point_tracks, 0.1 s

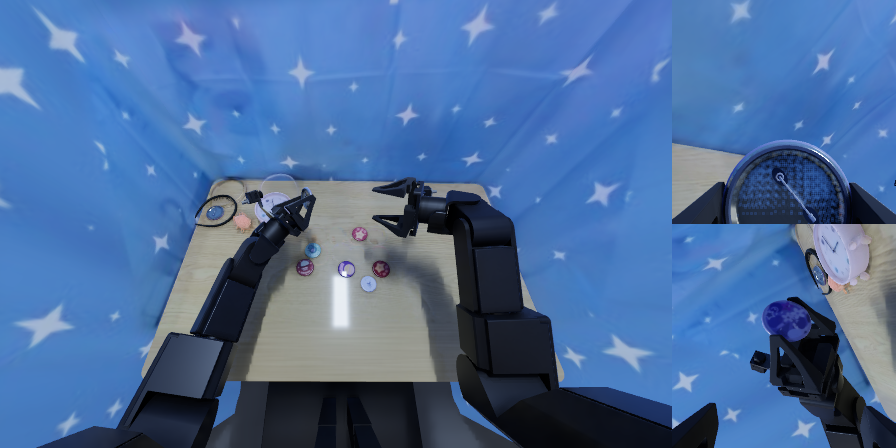R 94 -44 480, -90 -15 40, 9 85 51, 67. L -76 -61 537, 62 -72 32, 54 9 -84, 57. Base. Camera 613, 1 -50 -87
0: (436.0, 211.0, 0.432)
1: (378.1, 186.1, 0.458)
2: (377.6, 220.9, 0.503)
10: (271.7, 234.7, 0.498)
11: (312.7, 199.7, 0.505)
12: (299.7, 199.8, 0.569)
base: (0.000, 0.000, 0.000)

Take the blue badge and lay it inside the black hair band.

0: (434.2, 211.4, 0.434)
1: (376.7, 186.6, 0.461)
2: (376.3, 221.3, 0.505)
10: (262.7, 233.5, 0.491)
11: (299.2, 198.5, 0.530)
12: (292.6, 200.0, 0.559)
